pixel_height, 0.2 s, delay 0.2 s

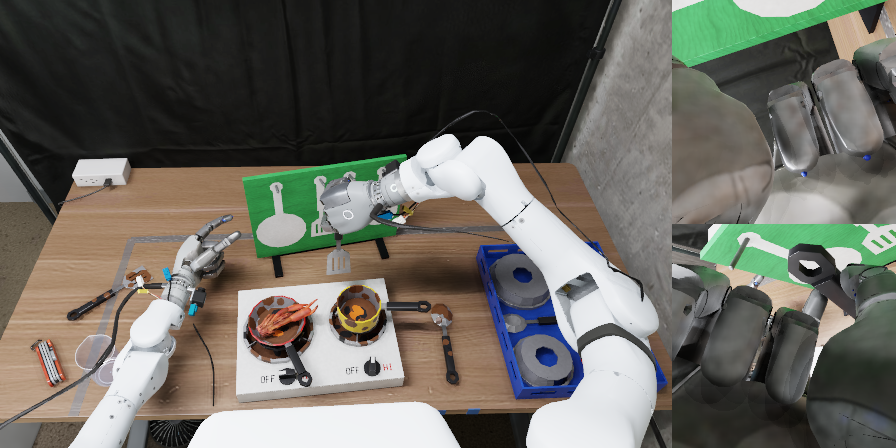R 8 751 697, -20 55 81, 96 -5 27, 15, tips -58 -152 229, -56 -175 231, -30 -144 134, -9 -147 130, 10 -154 122. L -221 861 730, 92 -9 39, -31 47 83, 95, tips -74 115 223, -77 229 222, -30 153 127, -9 155 124, 10 161 115. Camera 1013, 0 75 66, 100 0 0

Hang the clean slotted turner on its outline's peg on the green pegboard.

R329198260497499491485t500500500
